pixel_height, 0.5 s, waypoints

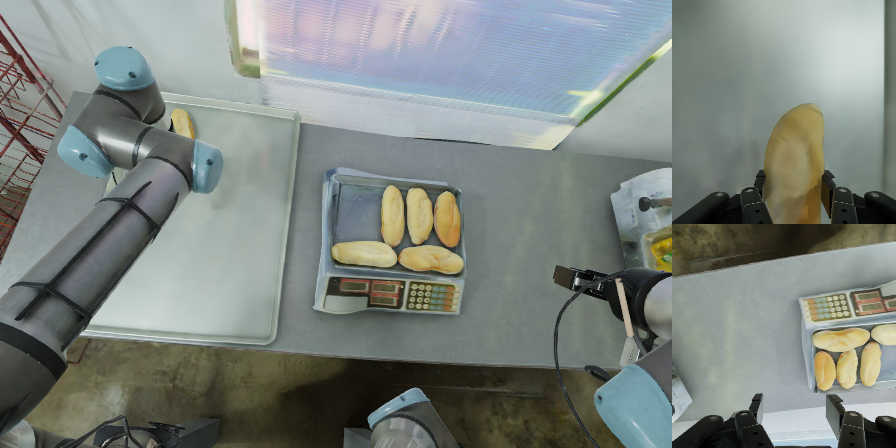R 457 554 166, 10 89 45, -98 1 19, 61. L -258 804 447, 0 100 0, -100 0 4, 51. Camera 972, 12 91 39, 99 -13 0

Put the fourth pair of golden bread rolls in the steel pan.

R579278418500500500501 L187170192500499500499
